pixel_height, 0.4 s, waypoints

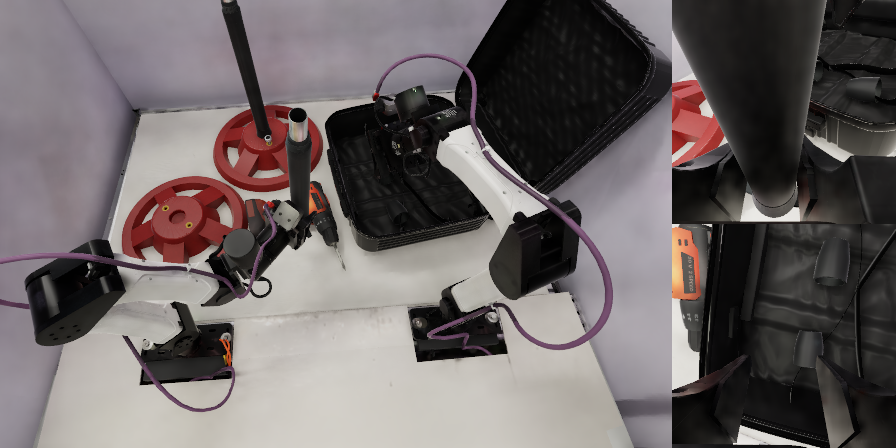R 107 674 525, -31 82 49, 90 8 43, 57. L -79 691 426, 59 -4 81, 80 18 -58, 35. Camera 870, -2 87 49, 100 2 0

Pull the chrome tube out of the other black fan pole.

R373166298552486543501 L304209172500496503465
